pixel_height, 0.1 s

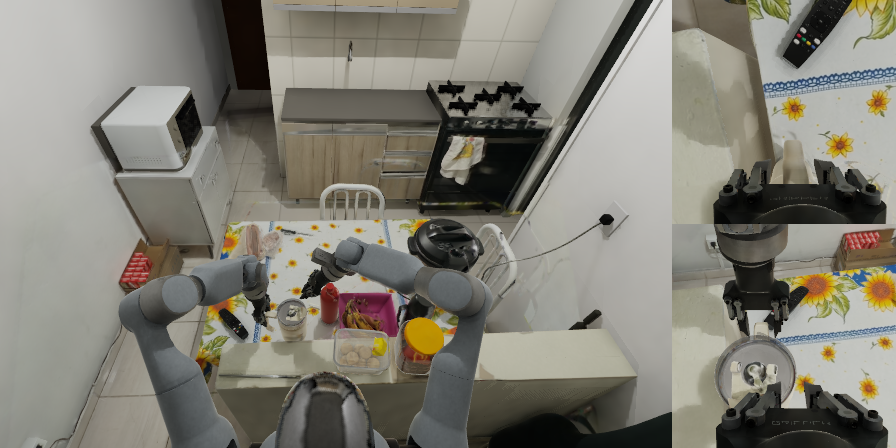R -91 1005 630, -54 84 6, 12 0 99, 24. L -225 1129 596, 9 100 -2, 11 1 99, 46. Camera 1313, 2 72 70, 100 -3 0

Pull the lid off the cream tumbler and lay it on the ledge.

R302294308500500500499 L267320184500500500496
